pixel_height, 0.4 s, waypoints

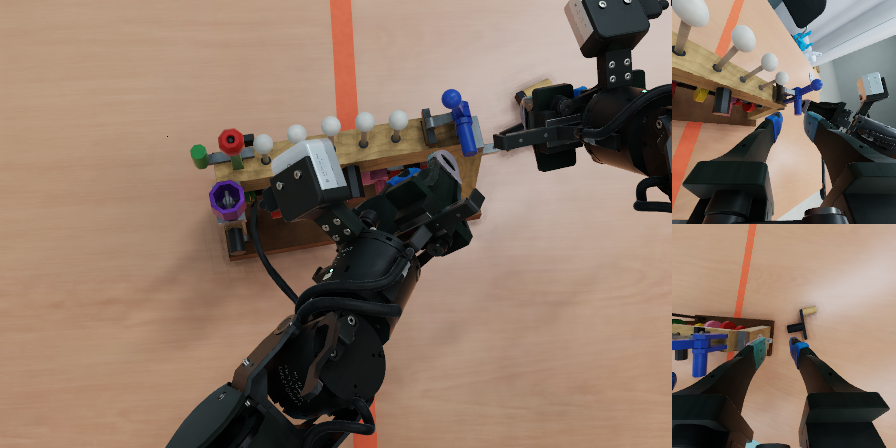R 168 792 341, -33 81 48, 94 22 28, 25. L 69 752 273, 39 42 82, 62 -78 11, 23. Camera 918, 0 95 30, 100 0 0

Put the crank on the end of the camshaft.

R567147049523483482501 L341207167500497548507
